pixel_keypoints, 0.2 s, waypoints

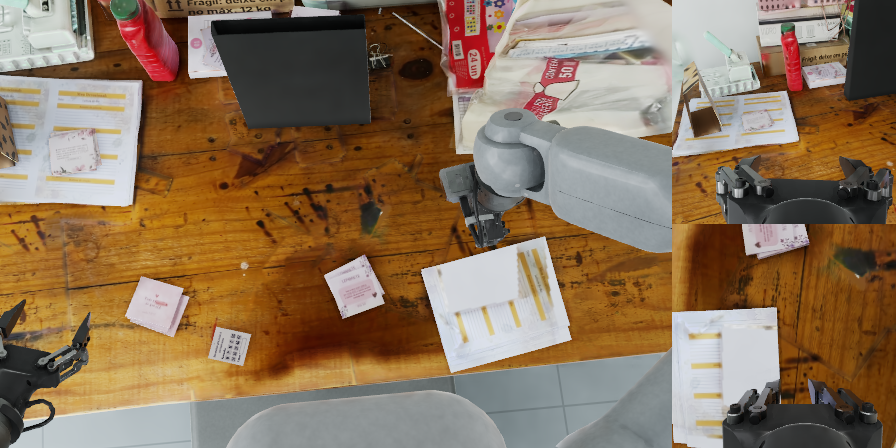R 215 15 1296, 1 35 94, -23 -91 34, 34. L -371 114 1119, 15 -63 76, 98 18 -4, 89. Camera 1314, 0 -25 -97

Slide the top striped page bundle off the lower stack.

R646474509640538509631495507
